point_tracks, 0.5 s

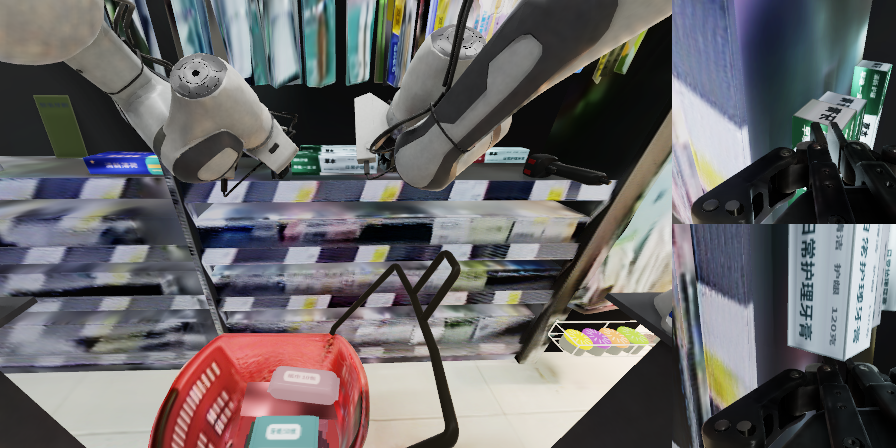R 120 -170 636, -11 19 98, -1 -98 19, 7. L -128 -164 635, 13 7 99, -1 -100 7, 9. Camera 198, 1 -88 -47
0: (396.5, 136.4, 0.519)
1: (380.7, 165.5, 0.634)
2: (380.2, 156.1, 0.639)
10: (270.1, 145.2, 0.516)
11: (288.3, 157.6, 0.636)
12: (288.3, 168.1, 0.634)

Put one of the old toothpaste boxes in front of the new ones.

0: (393.2, 145.2, 0.526)
1: (377.1, 173.2, 0.640)
2: (376.5, 163.6, 0.645)
10: (272.2, 151.9, 0.522)
11: (291.1, 164.0, 0.641)
12: (291.0, 174.2, 0.639)
